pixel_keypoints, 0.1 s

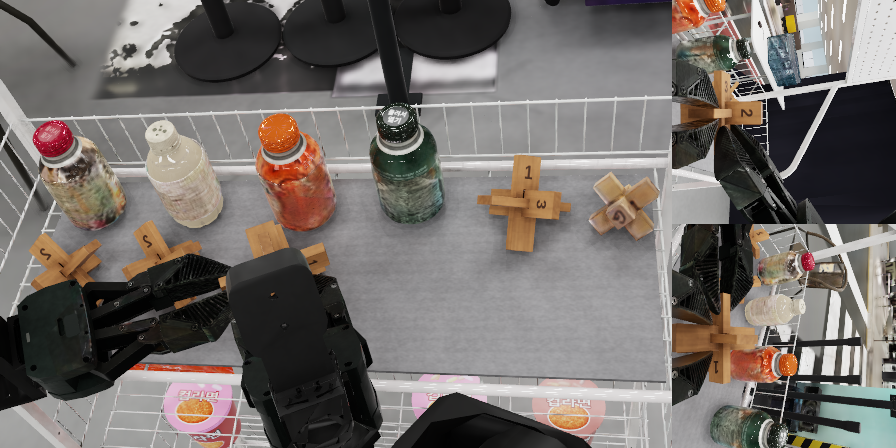R -43 55 718, -20 -40 90, 94 -33 7, 24. L -86 51 736, 95 -32 5, 30 81 -50, 8. Camera 733, -19 -58 -79

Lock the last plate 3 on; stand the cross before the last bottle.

R472725500434610501458597499 L256663500399608503393577498
